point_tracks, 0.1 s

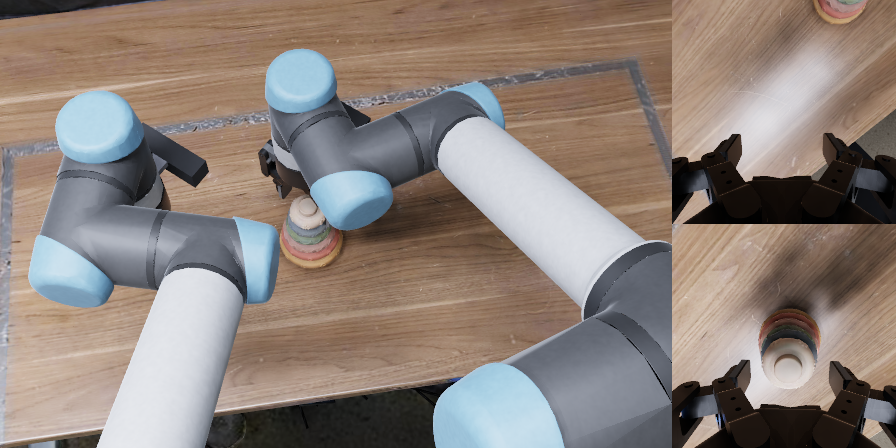R -38 -28 1146, 0 44 90, 83 51 -25, 70. L -224 33 1040, 0 44 90, 83 50 -24, 73. Camera 1146, 0 -43 -90
0: (305.5, 159.7, 1.038)
1: (282.1, 187.8, 1.157)
2: (335.3, 220.4, 1.135)
10: (136.2, 206.9, 0.932)
11: (186.2, 269.7, 1.028)
12: (128.5, 231.7, 1.051)

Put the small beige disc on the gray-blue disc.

0: (303.3, 142.5, 0.997)
1: (279.0, 172.9, 1.116)
2: (334.1, 206.6, 1.094)
10: (136.2, 206.9, 0.932)
11: (186.2, 269.6, 1.028)
12: (128.4, 231.6, 1.051)
